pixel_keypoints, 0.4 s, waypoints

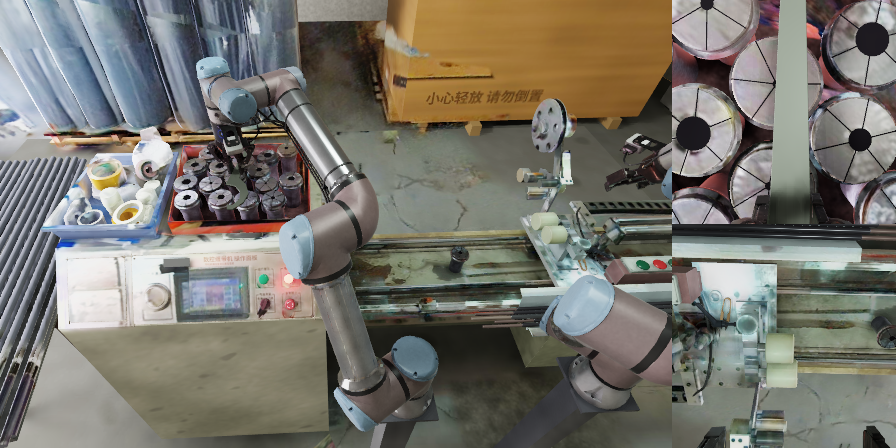R 799 -105 1091, -2 27 96, -100 5 -3, 87. L -297 -162 1159, 0 70 71, 99 9 -9, 28. Camera 1288, 0 -70 -71

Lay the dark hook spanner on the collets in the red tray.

L394373508414426506390422508
